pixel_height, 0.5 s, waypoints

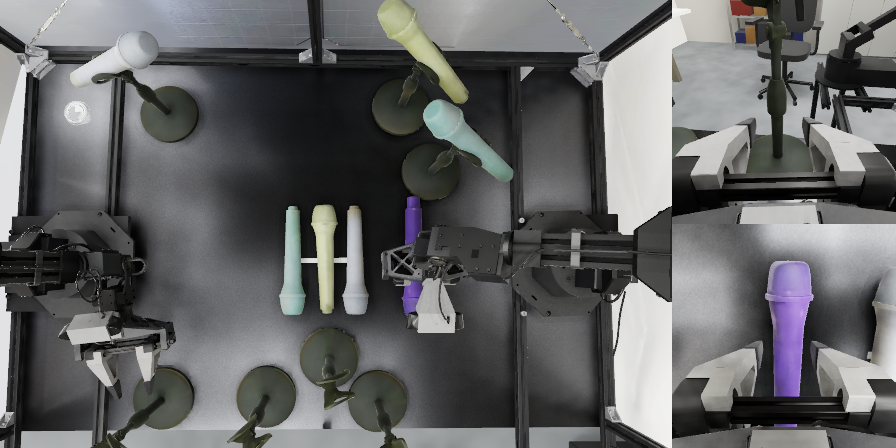R 166 870 -26, 2 97 -22, -100 2 -1, 48. L -334 797 -218, 12 14 -98, -99 -1 -13, 46. Camera 927, 1 100 8, 100 -1 0

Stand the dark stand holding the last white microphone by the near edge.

R401248170521513509517 L168305139504438502519
